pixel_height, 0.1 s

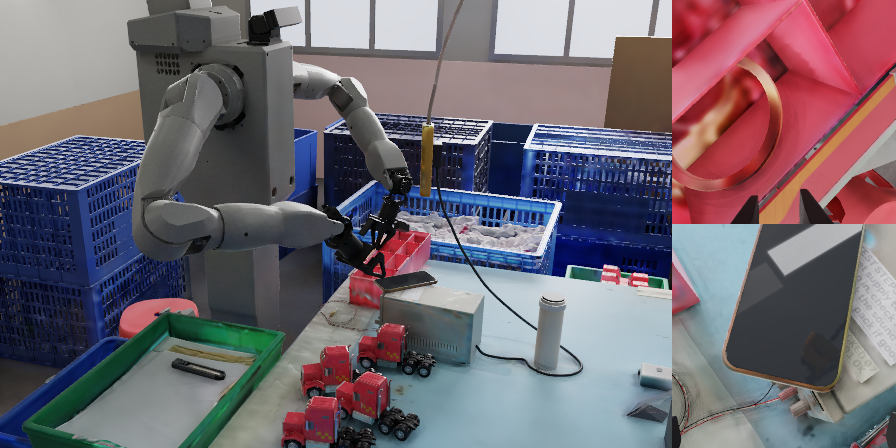R 92 743 1691, 53 76 39, 59 0 -81, 89. L 130 834 2079, -33 90 -27, -80 -42 -43, 17. Camera 962, 0 34 94, 100 0 0

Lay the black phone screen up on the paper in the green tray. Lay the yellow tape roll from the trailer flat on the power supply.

R381265222501513501501 L378247127502500499501
